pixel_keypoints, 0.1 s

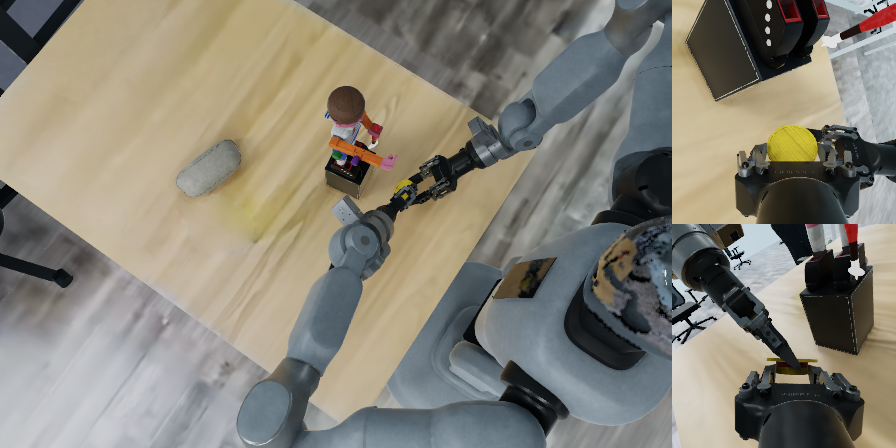R 163 -65 1335, -78 47 40, -20 -80 56, 43. L 157 -69 1331, 41 -40 82, 60 -55 -58, 69. Camera 1356, -1 -22 -97

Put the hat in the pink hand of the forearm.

R615419500571463509569454491 L550486500576445508560466492
